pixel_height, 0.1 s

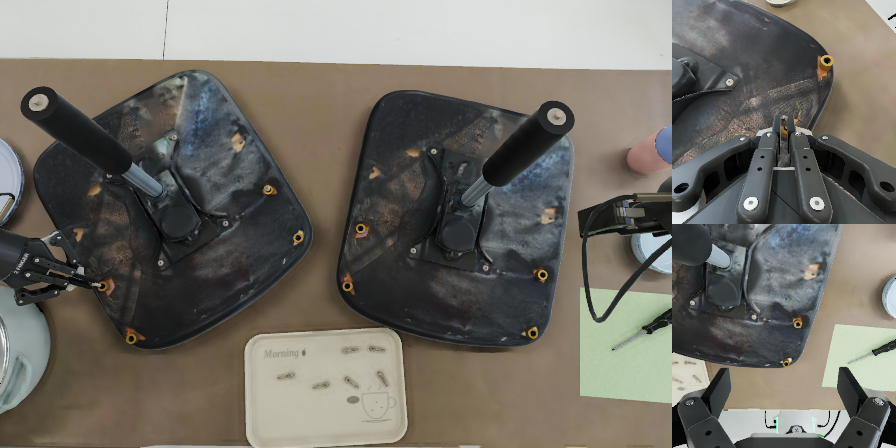R 361 530 75, 2 100 -5, 100 -2 1, 88. L -425 761 16, 58 76 -28, -45 2 -89, 9. Camera 874, 1 99 15, 100 -1 0

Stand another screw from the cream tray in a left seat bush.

L084283112499500501491
